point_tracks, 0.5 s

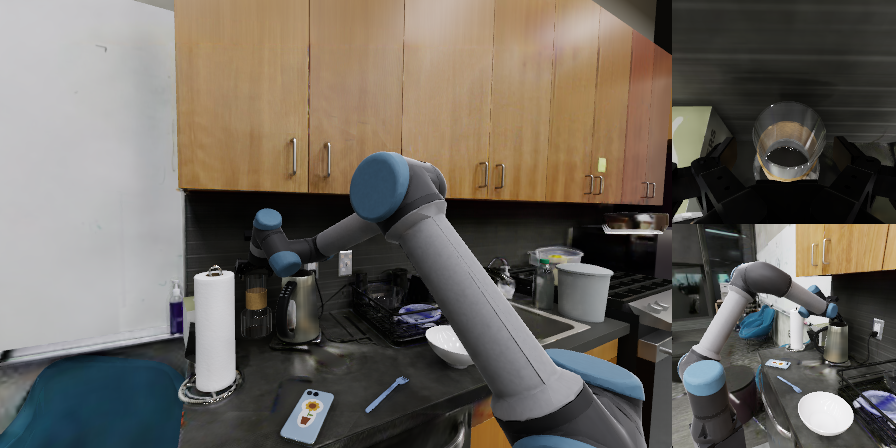R -282 183 954, -32 68 66, 89 -2 45, 84. Camera 455, 1 -100 -6
0: (260.6, 255.2, 0.875)
1: (240.6, 277.4, 0.931)
2: (270.9, 274.3, 0.977)

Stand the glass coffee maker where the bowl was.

0: (260.2, 263.1, 0.895)
1: (246.8, 284.2, 0.959)
2: (265.1, 282.1, 0.988)
